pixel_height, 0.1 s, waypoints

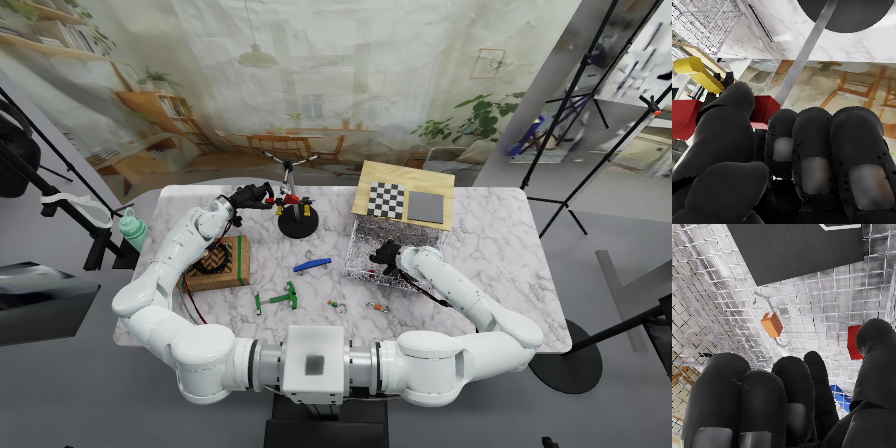R 161 1201 560, -21 96 -20, 49 -8 -87, 38, tips -5 -120 195, 15 -158 194, 11 -119 113, 15 -111 103, 21 -114 97. L -233 1033 726, 85 53 -6, 8 0 100, 15, tips -21 144 197, -16 155 197, -11 118 119, -7 115 105, 2 117 92. Camera 1289, -1 85 52, 100 1 0

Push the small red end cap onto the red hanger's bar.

R376268053496478510499l499500499 L272202256500501499488t499500500i500500500
